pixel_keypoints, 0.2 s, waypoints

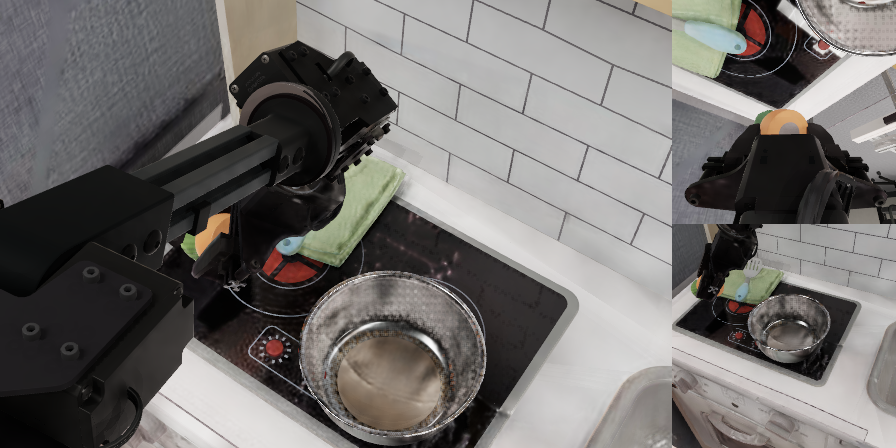R -76 8 605, -54 45 71, -1 84 -54, 35. Camera 582, 0 -59 -81

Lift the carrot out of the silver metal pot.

R490409567371519521369556552
